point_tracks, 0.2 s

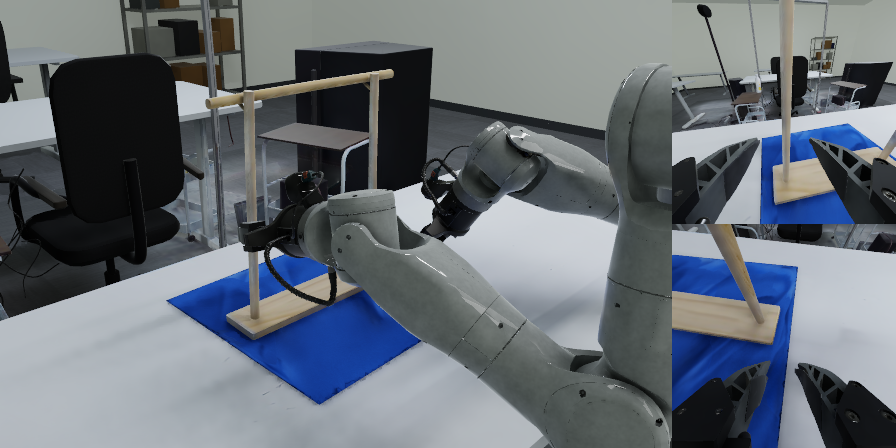R 168 57 1168, -43 64 64, 63 -29 72, 37. L -104 8 928, -54 -3 84, 83 -16 53, 64. Camera 552, 0 -92 -38
0: (461.0, 212.6, 1.091)
1: (417.3, 259.5, 1.147)
2: (433.5, 249.5, 1.188)
10: (306.3, 232.6, 0.827)
11: (290.8, 225.1, 0.950)
12: (240.5, 234.3, 0.906)

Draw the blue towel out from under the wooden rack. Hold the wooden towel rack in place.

0: (458.3, 221.6, 1.102)
1: (415.6, 267.6, 1.159)
2: (431.6, 257.3, 1.200)
10: (298.3, 229.9, 0.856)
11: (277.8, 223.8, 0.974)
12: (237.7, 231.9, 0.936)
